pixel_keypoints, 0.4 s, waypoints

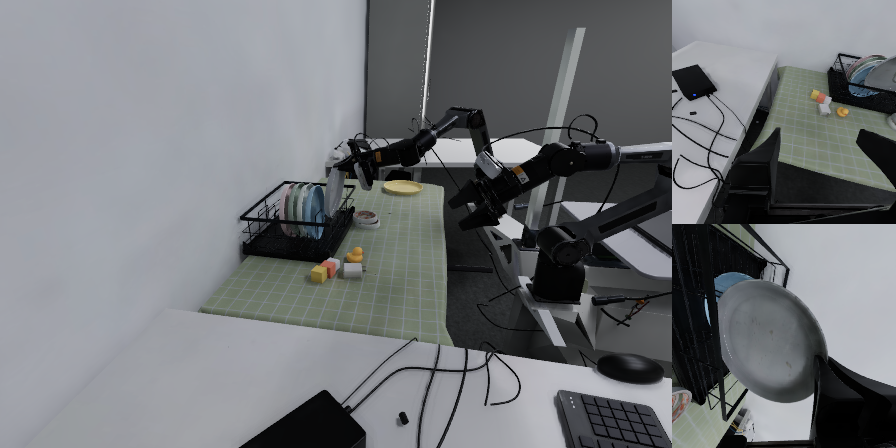R 5 -178 1205, -90 13 42, -35 -80 -49, 4. L 272 -24 858, -81 49 31, 6 -46 88, 99. Camera 576, 0 -92 -39

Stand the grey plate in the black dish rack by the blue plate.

R533429516499446514497441518 L674441500617466503629503496
